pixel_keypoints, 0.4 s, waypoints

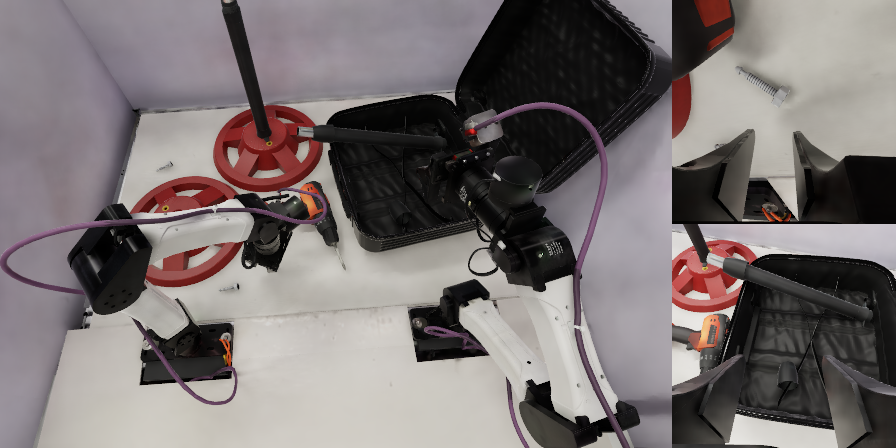R 189 -108 676, -35 -69 63, 93 -32 16, 67. L -176 96 891, -12 27 96, 93 36 2, 33. Camera 870, -2 -49 -87

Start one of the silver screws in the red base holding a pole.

R640477500580424499623401500 L418530491434567480424535501
